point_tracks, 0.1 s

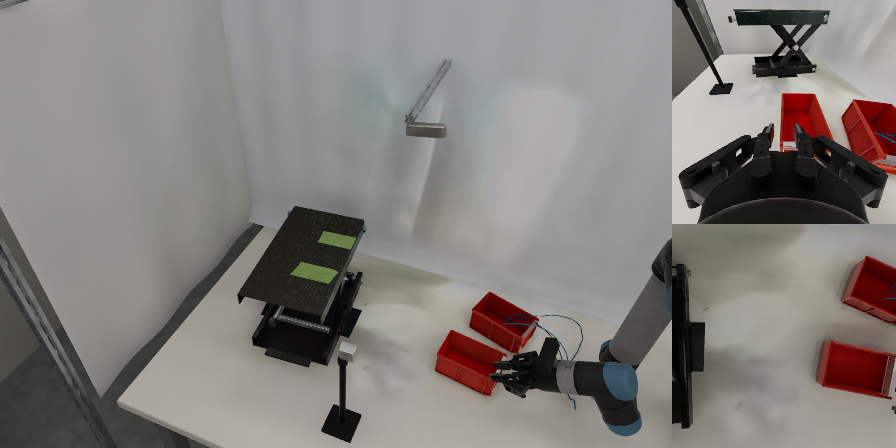R 413 372 1288, -71 13 69, 53 -55 65, 31. Camera 1218, -1 -78 -63
0: (547.0, 375.2, 1.205)
1: (496.2, 379.0, 1.271)
2: (502.8, 364.0, 1.305)

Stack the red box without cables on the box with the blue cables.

0: (540.6, 375.7, 1.215)
1: (490.6, 379.6, 1.281)
2: (497.3, 364.7, 1.315)
